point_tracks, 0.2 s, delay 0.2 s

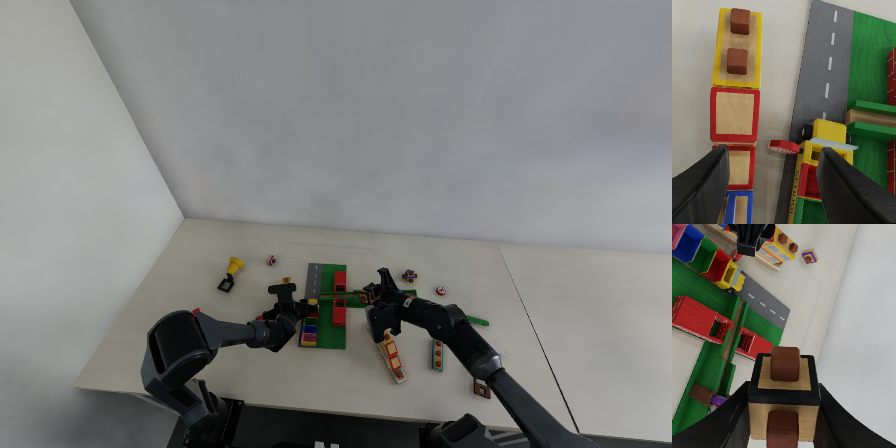R 89 185 695, -53 -1 85, -21 -97 -14, 31. L -136 261 867, -2 2 100, 99 -13 2, 51. Camera 906, 3 -69 -72
0: (404.7, 307.7, 0.593)
1: (372.2, 304.1, 0.699)
2: (368.4, 285.9, 0.692)
10: (288.1, 316.6, 0.747)
11: (304.9, 303.1, 0.867)
12: (283.2, 306.1, 0.866)

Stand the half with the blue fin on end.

0: (404.7, 307.7, 0.593)
1: (371.0, 298.6, 0.697)
2: (369.5, 291.5, 0.694)
10: (284.6, 319.2, 0.746)
11: (298.2, 304.2, 0.869)
12: (276.3, 306.8, 0.861)
